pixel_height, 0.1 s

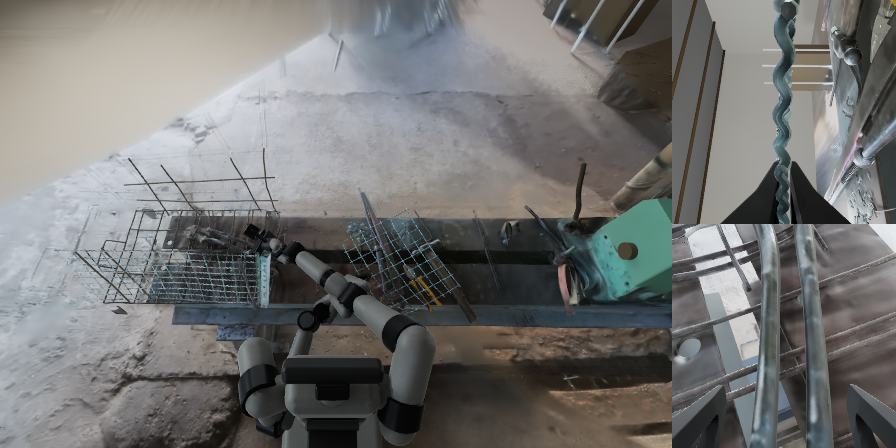R -301 1166 652, -76 58 30, 37 1 93, 65. L 120 1110 506, 79 1 62, 0 100 -1, 5. Camera 1231, 1 84 54, 100 -1 0

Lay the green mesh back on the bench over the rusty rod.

R256242097501500499502 L367277121500500500495
